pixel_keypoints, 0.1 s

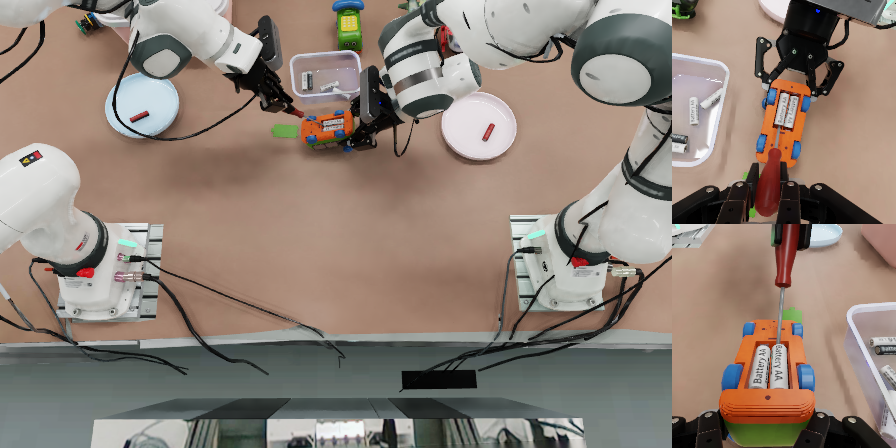R 17 -226 1092, -71 19 67, 1 -96 28, 61. L -109 -270 1007, 54 32 78, 16 87 -47, 23. Camera 1030, -1 -28 -96

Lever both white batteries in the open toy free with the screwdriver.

R545336500507374505507351495 L411276503448328506448317496
